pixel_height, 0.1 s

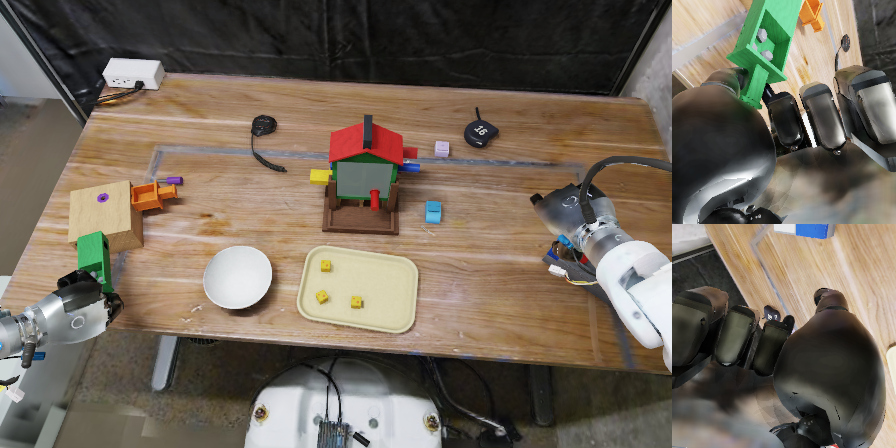R 360 661 386, 23 93 27, 11 26 -96, 35, tips 3 -135 244, 3 -180 244, 13 -139 144, 30 -147 140, 45 -146 122. L -428 777 311, -27 69 67, 91 -3 41, 14, tips -36 147 235, -38 170 235, -17 145 149, 0 151 138, 18 158 128. Camera 900, 0 86 52, 100 0 0

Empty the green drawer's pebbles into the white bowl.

R555230239500500500501t500499500i500501500l500500500 L110287166493494496487t500500500l500500500
